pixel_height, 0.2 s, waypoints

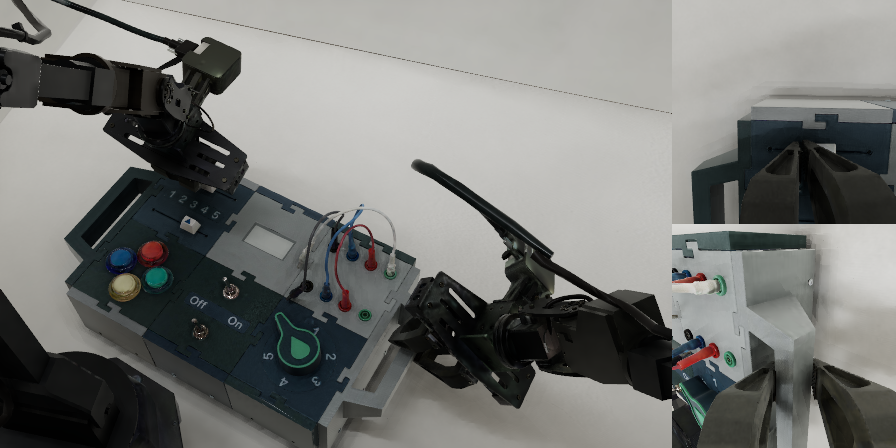R 77 724 345, -57 75 32, 66 66 -37, 21. L -159 697 542, 7 96 29, 87 8 -48, 0. Camera 795, 0 83 56, 100 0 0

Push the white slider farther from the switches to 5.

R410349067500498498479 L220184103502502496500
